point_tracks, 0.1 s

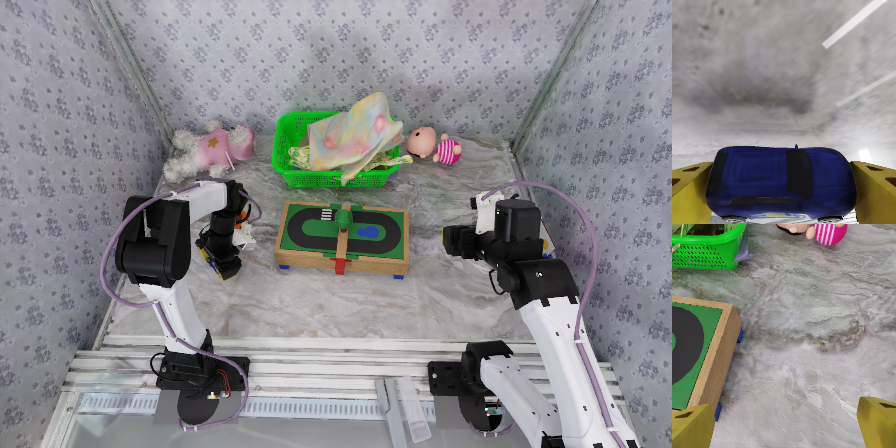R 280 14 765, -6 -28 96, 100 -8 4, 70. L -312 113 939, -30 74 60, 68 61 -41, 67. Camera 869, -1 -56 -83
0: (495.6, 250.0, 0.650)
1: (447.4, 232.1, 0.763)
2: (489.0, 228.6, 0.767)
10: (220.9, 233.9, 0.866)
11: (225.2, 278.4, 0.921)
12: (207.2, 256.5, 0.957)

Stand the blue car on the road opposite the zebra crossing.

10: (217.2, 232.6, 0.802)
11: (216.7, 272.3, 0.871)
12: (206.3, 259.6, 0.887)
